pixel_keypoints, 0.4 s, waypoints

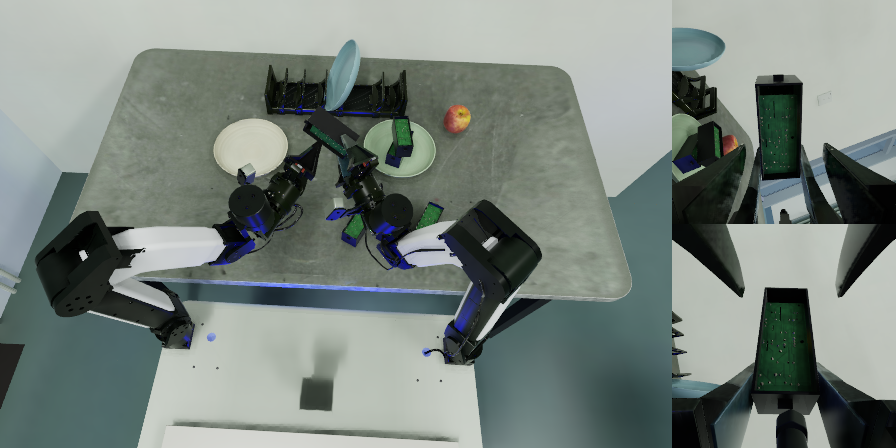R 14 -159 835, -44 -89 14, 29 -28 -91, 40. L -45 -137 809, 53 -79 32, 26 -20 -94, 59. Camera 920, 2 -46 -89

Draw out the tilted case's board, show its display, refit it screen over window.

R534461498505386475509378519 L442466501483383497473407504
